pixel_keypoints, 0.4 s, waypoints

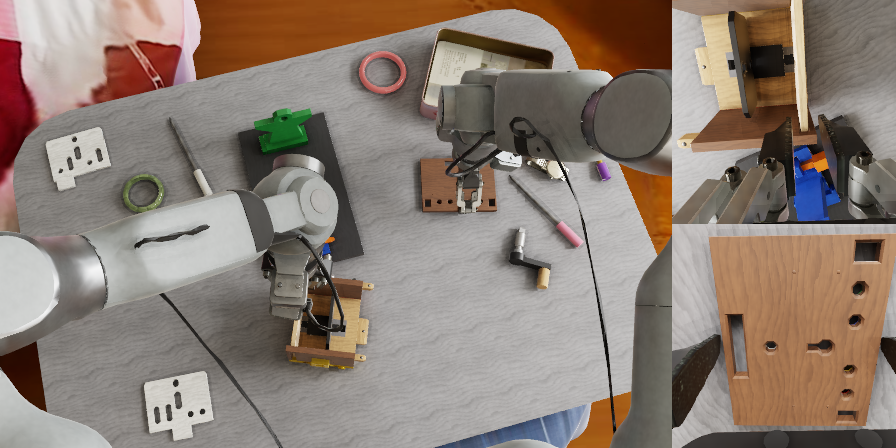R 205 -65 1313, 0 32 95, 1 95 -32, 100. L -52 89 1139, -1 32 95, -99 -11 3, 17. Camera 1254, 0 -33 -95

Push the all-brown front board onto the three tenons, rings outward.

R633399500620410495623476505 L461557500450589500478594500
